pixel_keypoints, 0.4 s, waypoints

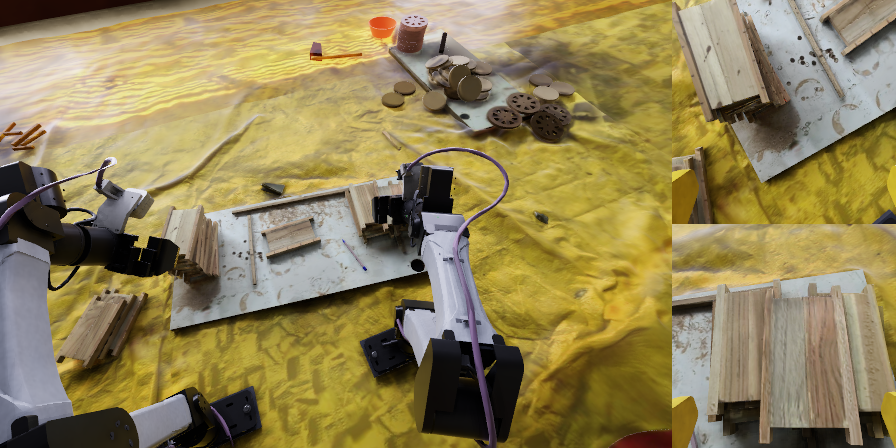R 152 -50 741, -15 -26 96, 99 -10 13, 94. L -340 45 561, 18 12 98, 96 18 -20, 94. Camera 740, -3 -56 -83

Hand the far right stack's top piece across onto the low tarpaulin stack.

R582500545539485540586480539
